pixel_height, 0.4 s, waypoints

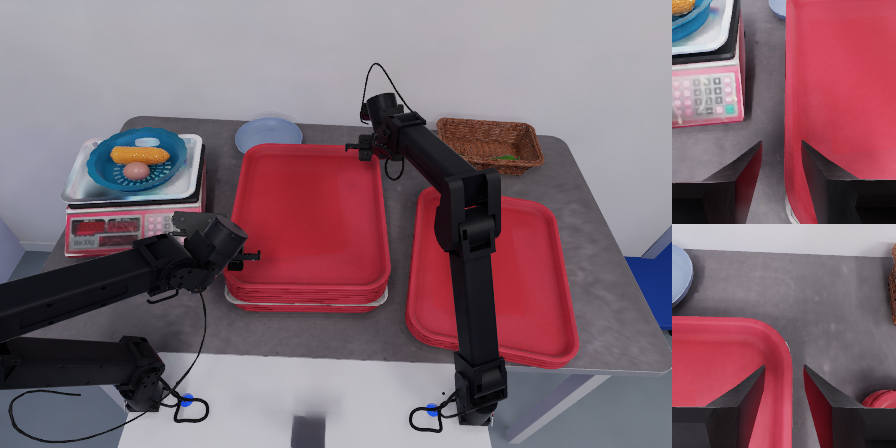R 132 694 828, -2 77 64, 100 0 2, 35. L -204 700 528, -5 66 75, 100 4 3, 34. Camera 840, 3 76 65, 100 -4 0

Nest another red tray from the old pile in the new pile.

R378162117499501500501 L225257114500503496501
